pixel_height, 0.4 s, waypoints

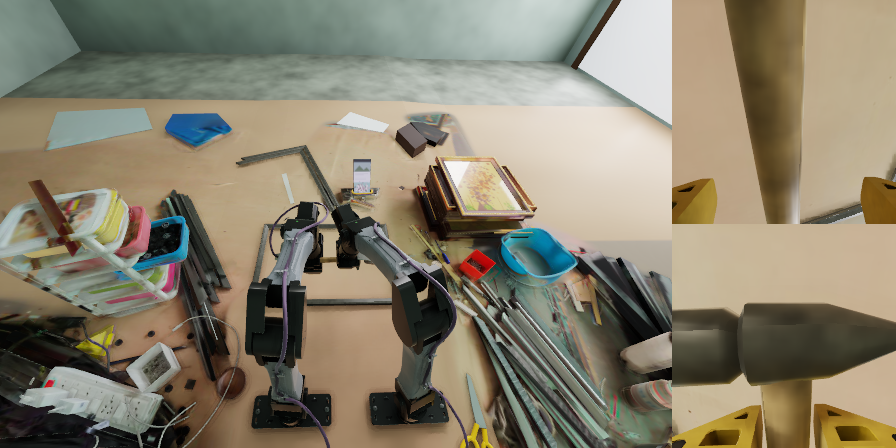R 45 739 477, -10 96 27, 3 28 -96, 18. L -47 723 472, 13 94 31, -1 -31 95, 60. Camera 850, 2 76 65, 100 -3 0

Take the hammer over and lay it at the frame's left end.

R344258113501500500482 L315258113498498503501
